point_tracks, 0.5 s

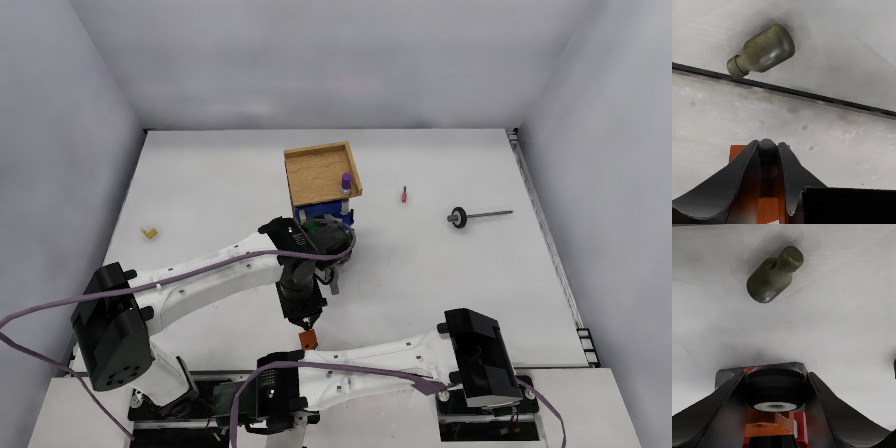R -65 258 706, 0 31 95, -100 -5 2, 28. L -59 191 746, -2 52 85, 95 -25 17, 10. Camera 852, 1 -53 -85
0: (294.0, 367.1, 0.592)
1: (313.9, 364.7, 0.706)
2: (288.0, 363.4, 0.707)
10: (302.4, 300.0, 0.644)
11: (313.2, 319.6, 0.749)
12: (298.5, 324.0, 0.744)

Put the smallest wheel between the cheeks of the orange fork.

0: (295.6, 366.3, 0.596)
1: (307.7, 363.7, 0.710)
2: (296.9, 363.2, 0.710)
10: (302.4, 300.1, 0.644)
11: (310.9, 320.4, 0.748)
12: (300.9, 323.4, 0.745)
